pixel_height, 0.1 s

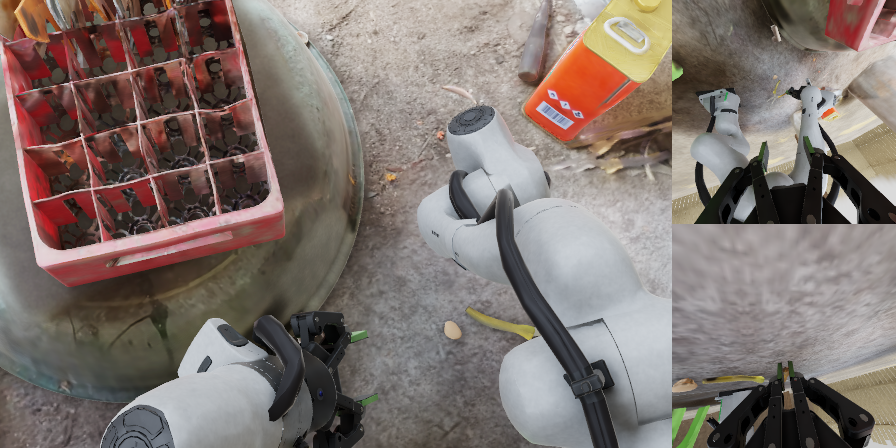R 407 1415 307, 43 78 -44, 79 -10 60, 12. L 85 939 97, 54 80 27, -18 -20 96, 60. Camera 1442, 6 96 26, 100 -6 0

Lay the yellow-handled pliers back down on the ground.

R531270026500500500515 L361368503500500500499
